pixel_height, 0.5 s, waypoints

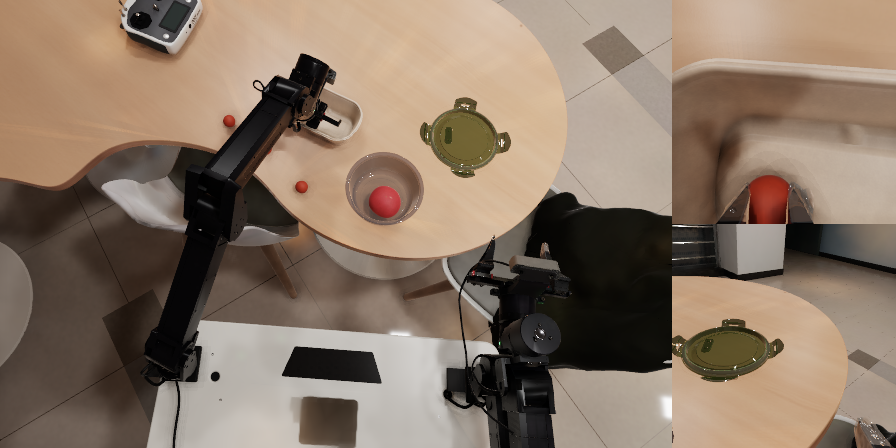R 347 762 199, 19 11 98, 98 -3 -18, 88. L -56 888 563, 4 89 46, 90 17 -41, 18. Camera 915, 1 95 30, 100 -2 0

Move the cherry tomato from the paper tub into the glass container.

L325131113494539511498
